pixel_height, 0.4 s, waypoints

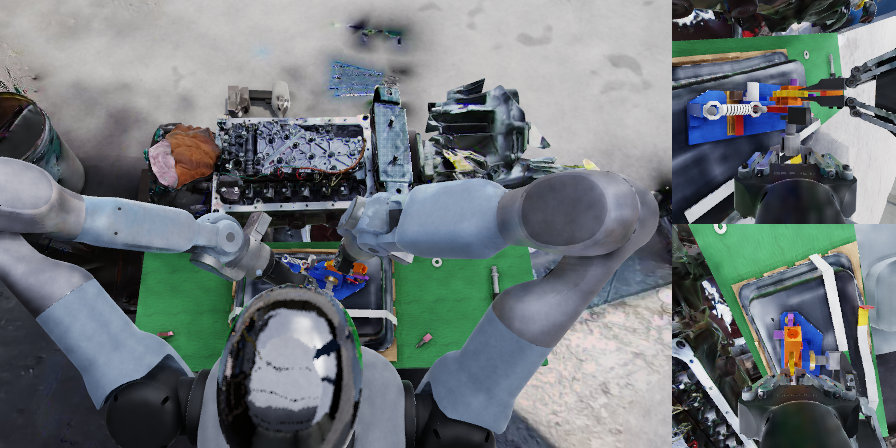R 14 1068 352, -25 96 9, -32 0 -95, 8. L -13 1093 276, 67 71 -22, 67 -70 -22, 30. Camera 1726, 1 92 38, 100 -1 0

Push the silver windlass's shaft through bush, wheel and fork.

R336263658500500500492 L325296633500500500470
